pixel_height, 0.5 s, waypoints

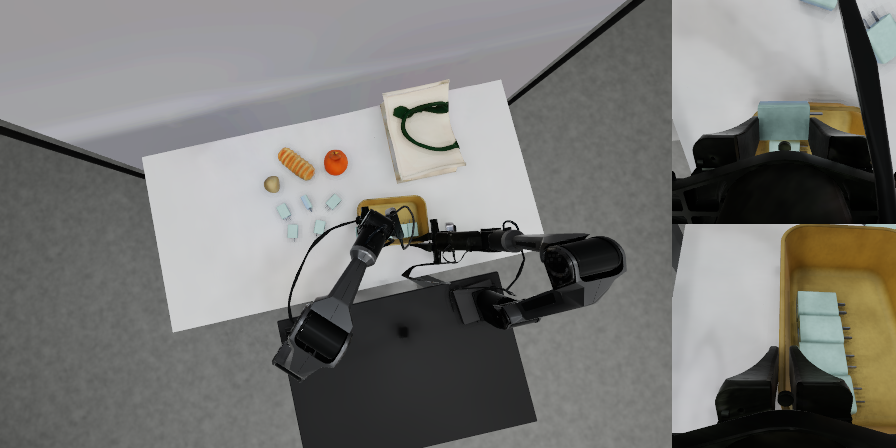R 258 832 -10, -79 61 -4, -9 -5 99, 8. L 85 780 19, -4 100 -4, -10 4 99, 47. Camera 895, -1 100 6, 100 1 0

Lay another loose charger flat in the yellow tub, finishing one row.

R414242063500500500494 L376230090498501497494
